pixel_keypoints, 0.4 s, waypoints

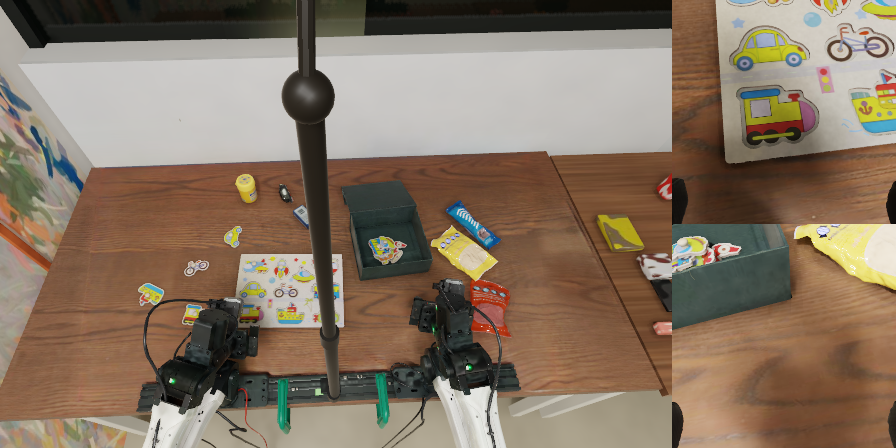R 245 192 940, 8 -29 95, 99 13 -4, 91. L -233 245 923, 12 -14 98, 99 9 -11, 91. Camera 997, 0 -57 -82

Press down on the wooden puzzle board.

R601625516581596518605600518 L382652535412633535394630528
